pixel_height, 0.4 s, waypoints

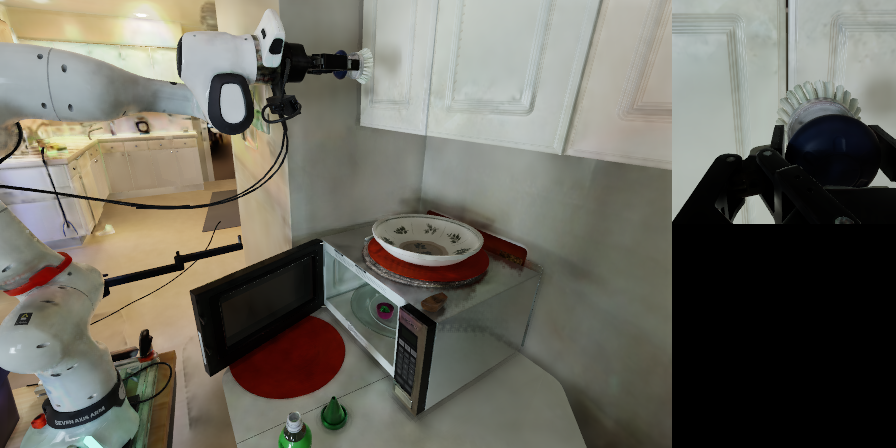R 29 -63 792, 89 1 46, -46 0 89, 59. Camera 777, 0 37 93, 100 0 0

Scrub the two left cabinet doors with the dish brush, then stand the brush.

R352065843501500500461
